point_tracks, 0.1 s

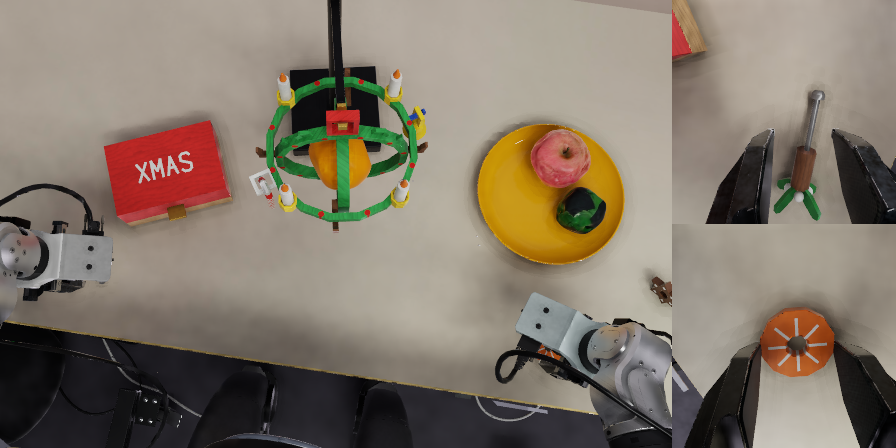R 272 155 800, -16 14 98, 50 -84 20, 39. L -319 55 792, 14 17 97, -2 98 -17, 32. Camera 828, 0 -24 -97
0: (608.0, 352.8, 0.682)
1: (542.8, 368.5, 0.794)
2: (563.0, 326.7, 0.806)
10: (18.8, 255.8, 0.675)
11: (77.7, 288.7, 0.788)
12: (81.4, 247.2, 0.797)

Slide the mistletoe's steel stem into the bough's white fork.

0: (608.0, 352.8, 0.682)
1: (549.6, 354.5, 0.798)
2: (556.4, 340.4, 0.802)
10: (5.9, 251.0, 0.666)
11: (55.9, 286.5, 0.779)
12: (63.4, 244.6, 0.788)
